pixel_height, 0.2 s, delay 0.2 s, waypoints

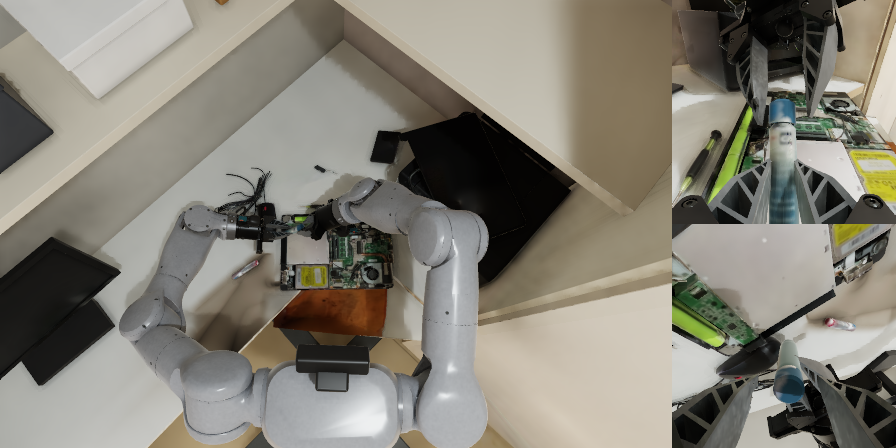R -87 1118 354, -73 68 -7, -31 -42 -85, 40. L -126 1150 351, 95 30 3, 5 -5 -100, 14. Camera 1232, 1 95 31, 100 -1 0

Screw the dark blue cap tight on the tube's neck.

R303227114500500500488 L290232082500500500486
